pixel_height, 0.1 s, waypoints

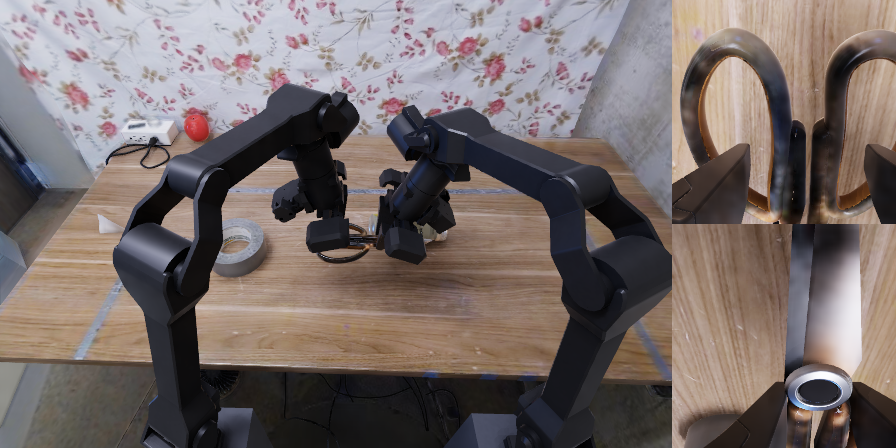R 76 503 438, -39 92 1, -3 0 -100, 19. L 2 484 435, 24 97 -3, -1 3 100, 42. Camera 656, -1 73 69, 100 1 0

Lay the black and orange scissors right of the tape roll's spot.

R387239152500500500481 L330227186500501500501
